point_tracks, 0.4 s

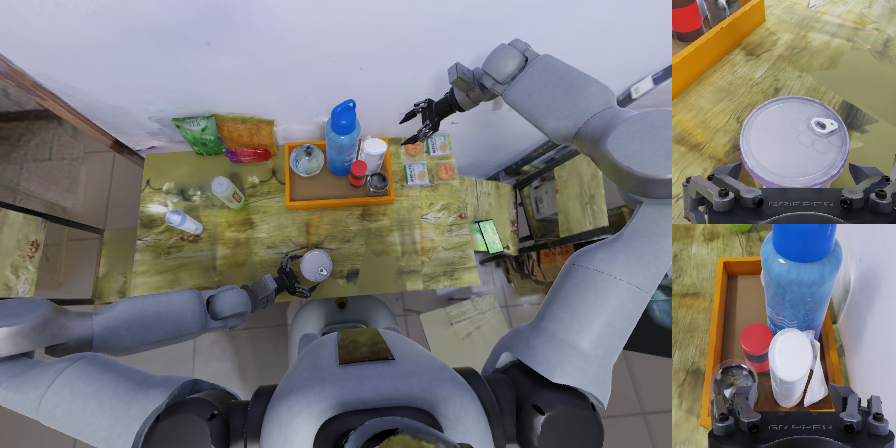R 197 -270 821, -58 21 79, -1 -97 25, 69. L -78 146 888, 60 -18 78, 53 82 -22, 101. Camera 957, 1 -26 -97
0: (437.3, 111.9, 0.726)
1: (403.2, 146.7, 0.809)
2: (401.2, 120.1, 0.832)
10: (283.8, 282.2, 0.795)
11: (321.5, 285.5, 0.875)
12: (302.2, 253.4, 0.902)

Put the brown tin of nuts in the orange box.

0: (437.2, 111.9, 0.726)
1: (403.1, 146.7, 0.809)
2: (401.2, 120.2, 0.832)
10: (288.4, 279.8, 0.812)
11: (324.9, 283.4, 0.893)
12: (305.7, 251.8, 0.919)
